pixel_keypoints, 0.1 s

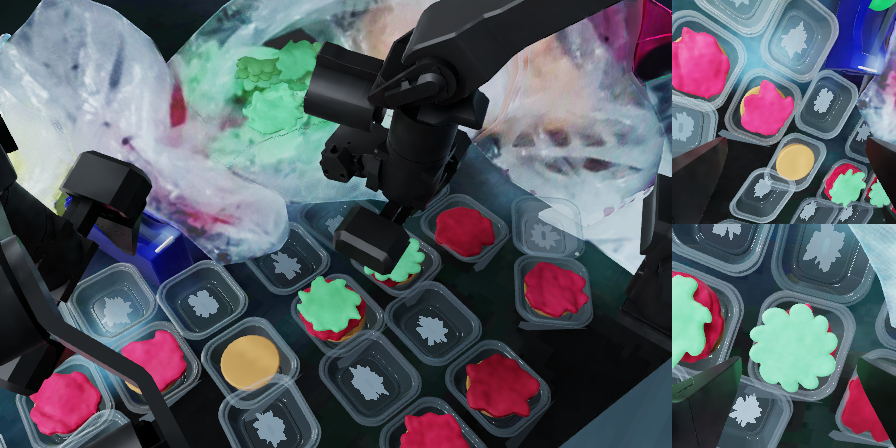R 63 8 714, -9 57 81, 50 -68 53, 71. L -202 61 578, 11 39 91, 39 -86 32, 86. Camera 635, -1 -63 -78

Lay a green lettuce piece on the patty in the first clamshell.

R585352483545512487581430484 L193530500297522501234693499
